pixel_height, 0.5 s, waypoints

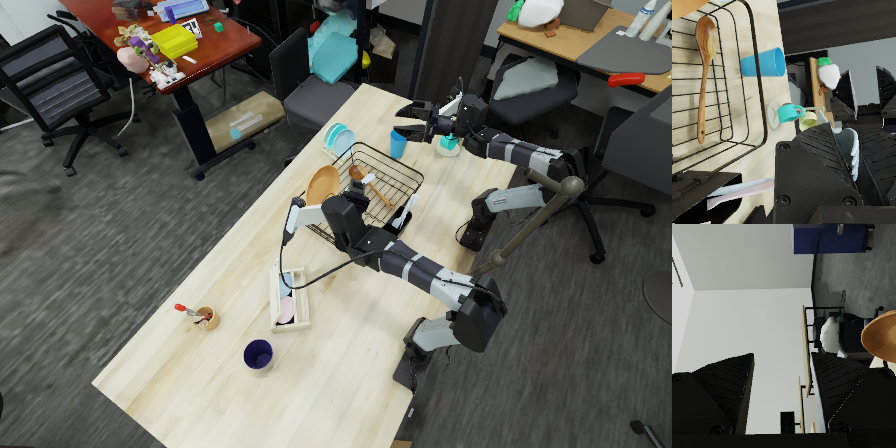R 190 749 864, -98 1 21, 1 100 0, 42. L 43 748 604, 9 25 97, 31 -93 21, 9. Camera 1060, 0 84 55, 100 0 0

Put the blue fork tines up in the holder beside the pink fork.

R401117315500502500501 L380203280443510544491
